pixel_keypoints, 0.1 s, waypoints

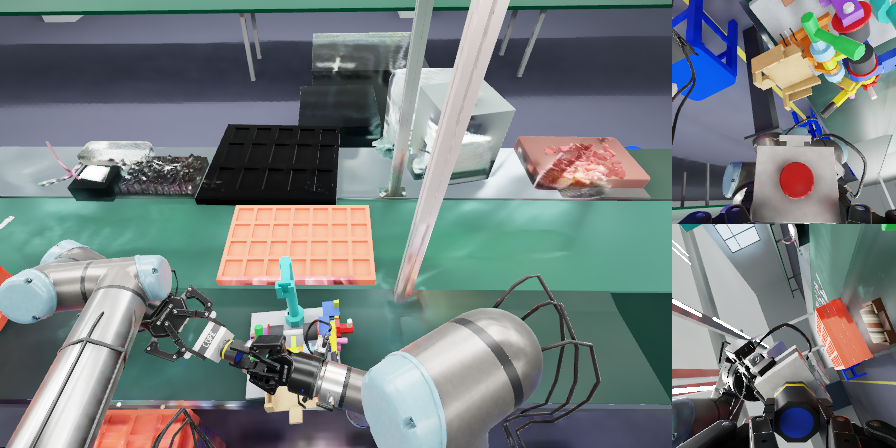R -193 254 701, -96 -24 11, -17 89 43, 37. L -244 230 705, 83 54 17, 41 -78 47, 61. Camera 974, 0 -68 -73

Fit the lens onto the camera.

R459722501403687514401700486 L322629500383660487371689514
